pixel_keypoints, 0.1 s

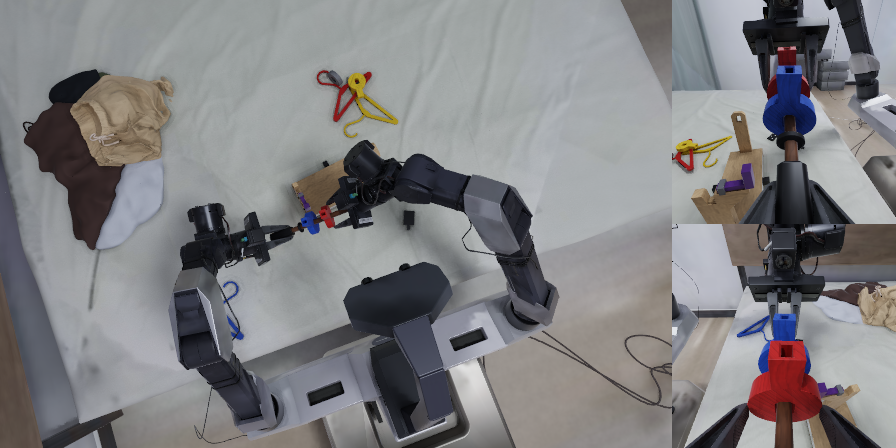R -2 -23 1007, -63 33 70, -31 -94 16, 51. L -115 21 1046, 84 -21 50, 32 94 -14, 20. Camera 1302, 0 -15 -99

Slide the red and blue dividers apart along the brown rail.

R528460494494509492485471490 L402532502453521502450509500
